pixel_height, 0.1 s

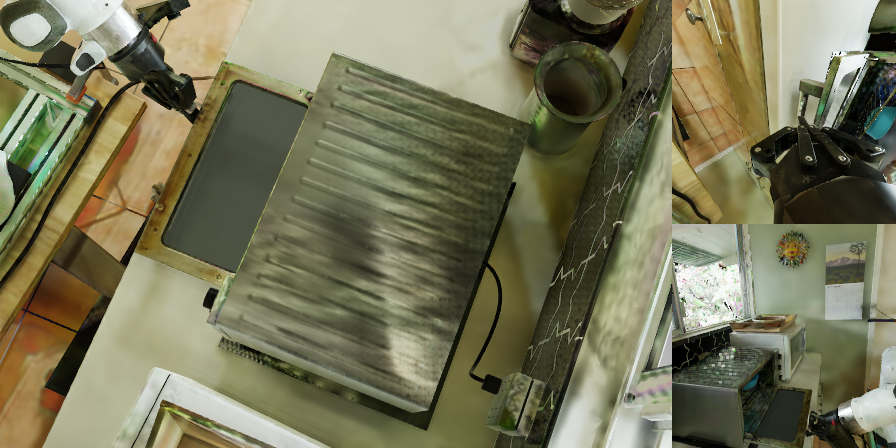R -232 1329 506, 56 67 -49, 65 -72 -25, 0. Camera 1372, 0 97 24, 100 0 0

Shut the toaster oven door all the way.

R196115053500500500501
